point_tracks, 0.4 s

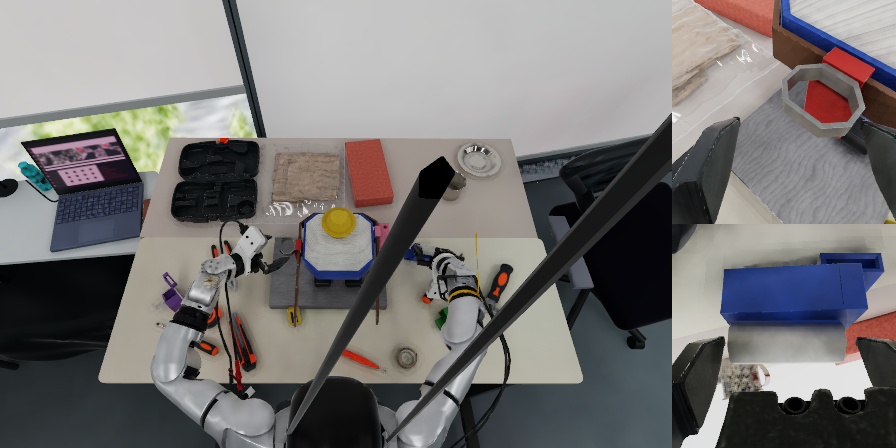R 255 71 1026, -9 -28 96, -98 -17 -14, 81. L -139 57 905, 68 -27 69, 64 67 -38, 64. Camera 981, 0 -49 -87
0: (447.6, 268.0, 0.911)
1: (449.0, 253.8, 1.033)
2: (413.3, 247.6, 1.019)
10: (233.2, 265.7, 0.823)
11: (287.6, 260.9, 0.889)
12: (266.7, 236.3, 0.921)

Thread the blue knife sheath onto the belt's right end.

0: (448.9, 268.5, 0.911)
1: (443.4, 253.3, 1.030)
2: (422.0, 249.3, 1.022)
10: (233.1, 265.7, 0.823)
11: (287.5, 260.9, 0.889)
12: (266.7, 236.3, 0.921)
